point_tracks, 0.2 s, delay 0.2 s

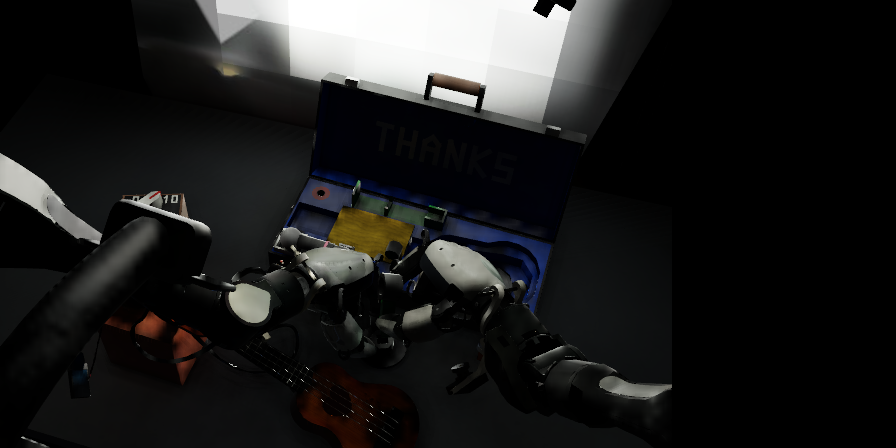R 60 105 1013, -98 5 17, 7 -77 63, 15, tips -48 -92 64, -48 -50 68, -30 -74 2, -42 -74 -12, -52 -71 -29. L 48 146 1074, 59 71 38, 35 -65 68, 20, tips 11 -93 77, 12 -46 78, 18 -73 14, 36 -72 6, 55 -70 -2. Camera 938, 0 -64 -77
0: (485.7, 307.4, 0.993)
1: (384.7, 322.6, 1.002)
2: (385.7, 298.4, 1.024)
3: (-0.048, -0.092, 0.064)
4: (-0.048, -0.050, 0.068)
5: (-0.030, -0.074, 0.002)
6: (-0.042, -0.074, -0.012)
7: (-0.052, -0.071, -0.029)
10: (317.3, 272.9, 1.029)
11: (378.1, 326.4, 1.088)
12: (368.1, 349.2, 1.061)
13: (0.011, -0.093, 0.077)
14: (0.012, -0.046, 0.078)
15: (0.018, -0.073, 0.014)
16: (0.036, -0.072, 0.006)
17: (0.055, -0.070, -0.002)

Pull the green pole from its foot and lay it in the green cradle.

0: (488.0, 306.5, 0.992)
1: (387.1, 316.0, 1.006)
2: (387.7, 302.1, 1.019)
10: (310.5, 282.4, 1.038)
11: (368.1, 338.4, 1.095)
12: (358.6, 359.4, 1.069)
14: (0.012, -0.045, 0.078)
